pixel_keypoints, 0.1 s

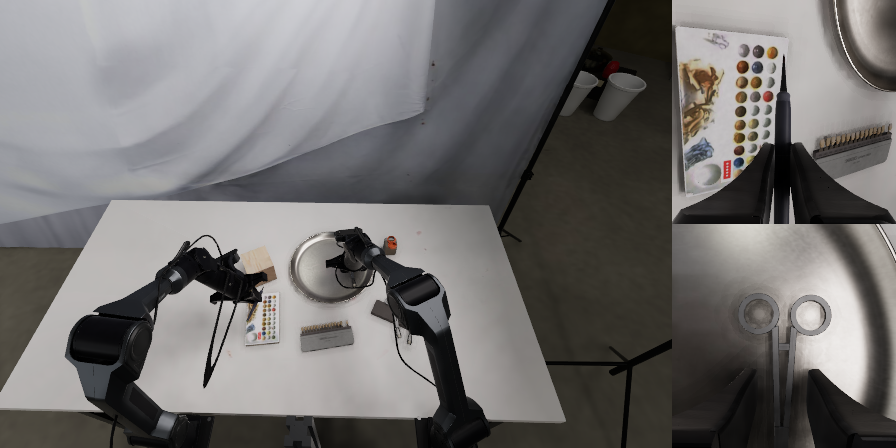R 49 134 1101, -4 35 94, 99 -9 8, 29. L -215 196 930, 44 50 74, 88 -41 -25, 9. Camera 956, 0 -63 -78

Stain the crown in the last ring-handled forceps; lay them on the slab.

R519548500509565500522562500 L390584500423608501417611499
